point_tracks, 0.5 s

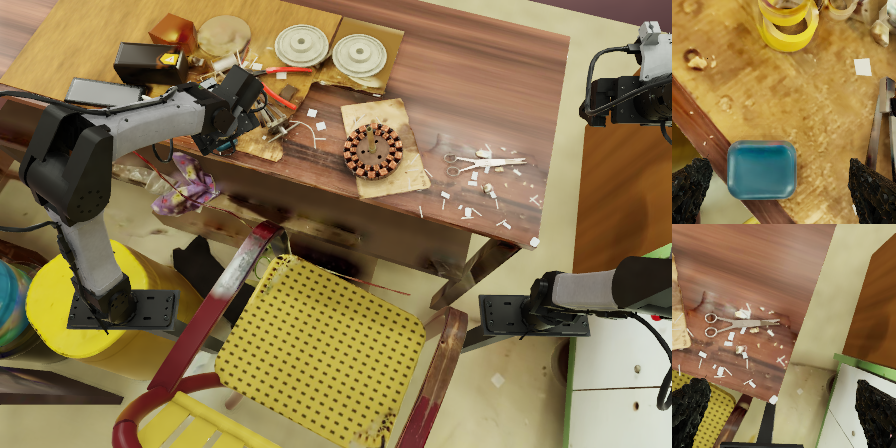R 446 -182 707, -1 -9 100, 100 0 1, 94. L -247 -211 978, -22 -14 97, 85 -51 12, 90. Camera 888, 1 -36 -93
0: (670.9, 95.2, 0.588)
1: (578.5, 110.4, 0.707)
2: (649.3, 110.4, 0.708)
10: (223.2, 124.4, 0.862)
11: (246.4, 116.8, 0.984)
12: (202.7, 140.7, 0.971)

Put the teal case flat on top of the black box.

10: (225.0, 131.3, 0.883)
11: (245.6, 127.2, 1.008)
12: (202.2, 148.9, 0.988)
